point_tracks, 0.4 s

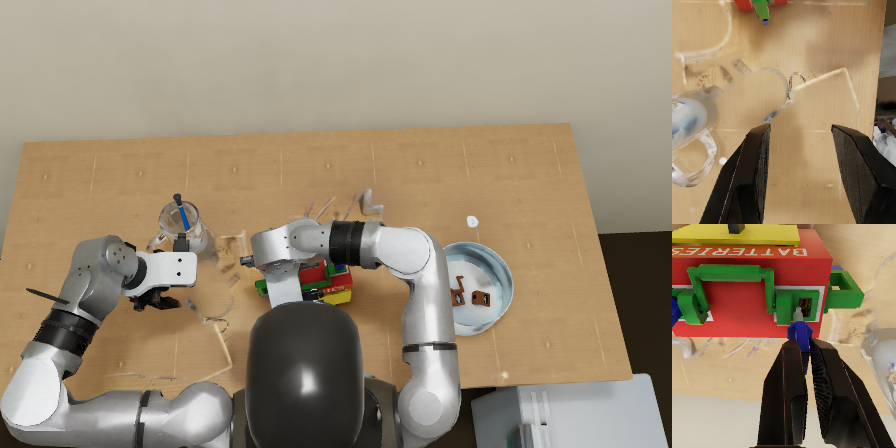R -88 75 930, -3 24 97, -98 20 -8, 6. L -248 109 878, 33 36 87, 5 92 -40, 36. Camera 1046, 1 -39 -92
0: (278.8, 256.1, 0.813)
1: (291.1, 267.3, 0.931)
2: (276.0, 270.5, 0.929)
10: (129.5, 271.2, 0.774)
11: (178.3, 310.0, 0.867)
12: (180.3, 276.1, 0.889)

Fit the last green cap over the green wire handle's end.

0: (274.8, 256.8, 0.817)
1: (285.7, 268.2, 0.934)
2: (274.0, 270.7, 0.933)
10: (129.4, 271.2, 0.774)
11: (178.2, 310.3, 0.867)
12: (180.3, 275.8, 0.889)
